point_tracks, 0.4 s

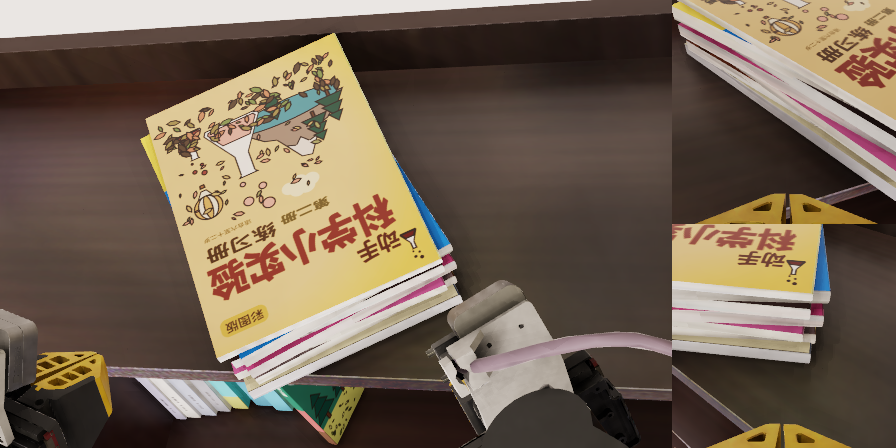R 95 91 724, -29 -44 85, 85 -52 3, 0. L -171 101 797, 54 -56 63, 83 24 -51, 0. Camera 1115, -29 -53 -80
0: (577.7, 489.9, 0.622)
1: (473.9, 376.9, 0.724)
2: (501.0, 360.2, 0.724)
10: (-41.3, 492.5, 0.722)
11: (99.4, 374.5, 0.792)
12: (78.6, 365.8, 0.802)

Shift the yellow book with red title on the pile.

0: (567.4, 469.4, 0.615)
1: (462.7, 349.5, 0.713)
2: (490.5, 333.1, 0.713)
10: (-48.5, 487.4, 0.717)
11: (93.9, 365.1, 0.783)
12: (73.1, 355.3, 0.793)
